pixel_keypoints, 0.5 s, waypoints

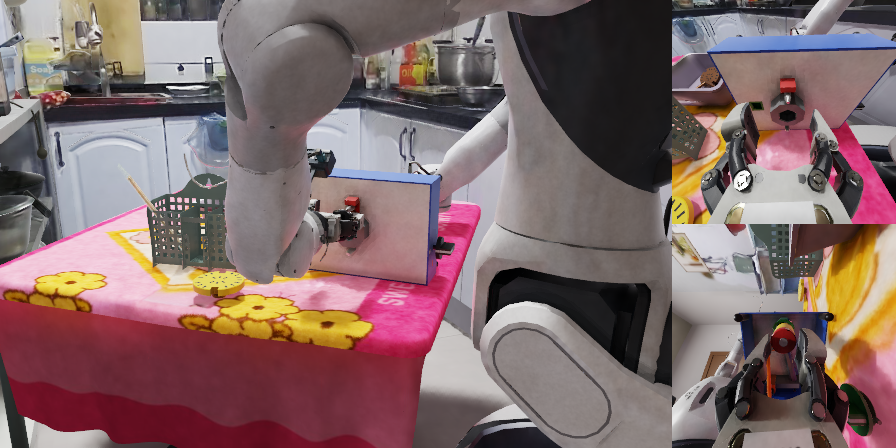R 33 -35 1230, -78 18 -60, 1 96 28, 34. L 7 -11 1032, 39 -16 91, 92 9 -38, 72. Camera 395, 0 -96 -28

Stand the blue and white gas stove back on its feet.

R560459501517466506517480498 L477548512532522509482513508
